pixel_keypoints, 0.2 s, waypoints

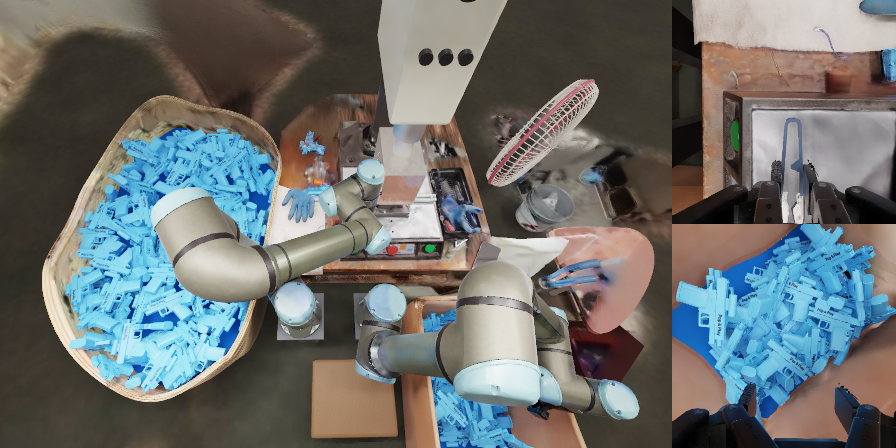R 614 531 919, -2 46 89, 65 -67 36, 67. L 90 0 1074, -2 46 89, -2 -89 46, 20. Camera 1082, 2 -46 -89

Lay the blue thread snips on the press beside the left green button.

R720755500688770500700734500 L529481528525501521525508529
